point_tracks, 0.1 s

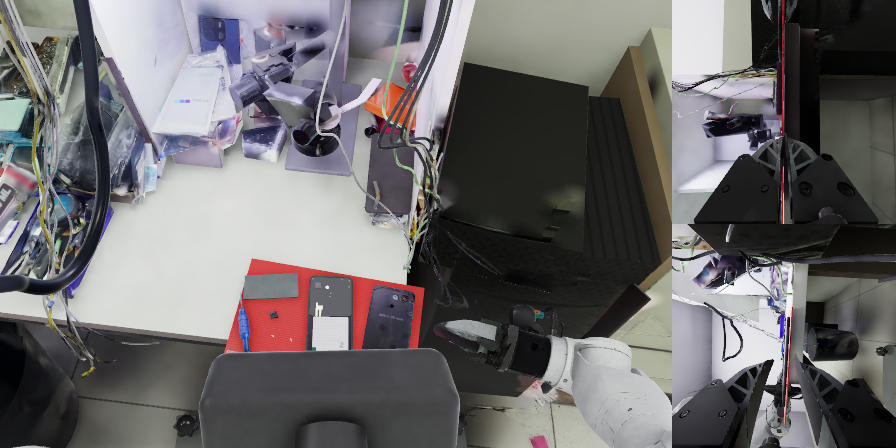R 174 170 916, -96 -26 13, -2 50 86, 32. L -78 233 880, 36 -78 52, -1 55 83, 2. Camera 872, 2 -53 -85
0: (516.0, 349.2, 0.901)
1: (445.6, 322.5, 0.893)
2: (439.7, 333.4, 0.938)
10: (252.3, 447.8, 0.818)
11: (286.5, 375.0, 0.890)
12: (285.5, 370.4, 0.871)

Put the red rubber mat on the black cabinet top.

0: (514.0, 349.6, 0.909)
1: (443.5, 325.5, 0.902)
2: (438.0, 337.1, 0.945)
10: (253.8, 446.5, 0.822)
11: (287.9, 373.7, 0.891)
12: (287.4, 369.7, 0.874)
